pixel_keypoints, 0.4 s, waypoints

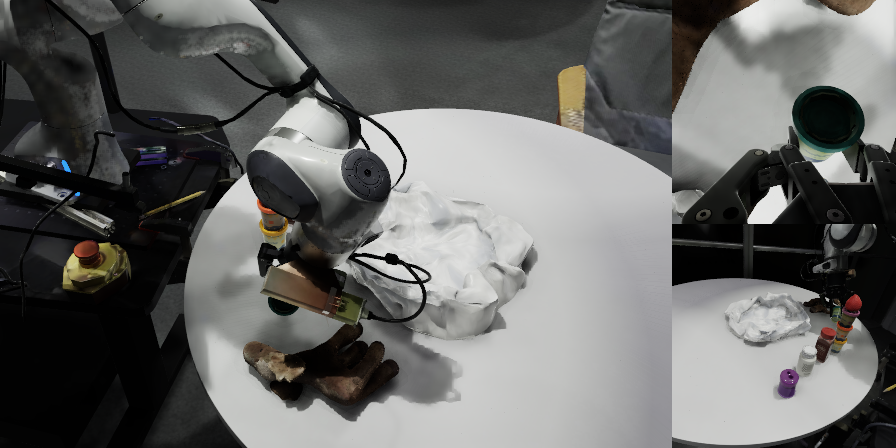R -78 103 1131, -33 47 82, -92 -35 -17, 41. Camera 906, 0 -73 -68

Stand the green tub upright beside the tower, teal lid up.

R467524519441594499431579510
